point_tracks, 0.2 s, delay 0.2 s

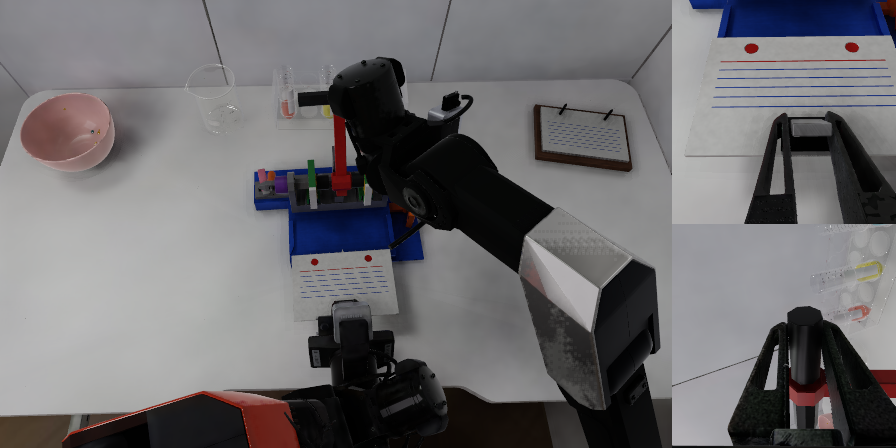R 44 -171 626, -6 -60 80, 3 80 60, 17. L 14 118 648, -8 -67 74, 100 -8 4, 20. Camera 696, 0 -46 -89
0: (382.0, 136.2, 0.530)
1: (369.4, 82.0, 0.614)
2: (369.1, 108.8, 0.637)
10: (356.1, 390.1, 0.560)
11: (360.8, 308.0, 0.649)
12: (332.1, 310.4, 0.647)

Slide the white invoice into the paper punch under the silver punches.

0: (382.1, 136.2, 0.530)
1: (369.6, 87.0, 0.618)
2: (369.4, 104.0, 0.633)
10: (359.5, 387.9, 0.571)
11: (358.8, 307.7, 0.660)
12: (339.2, 309.4, 0.658)
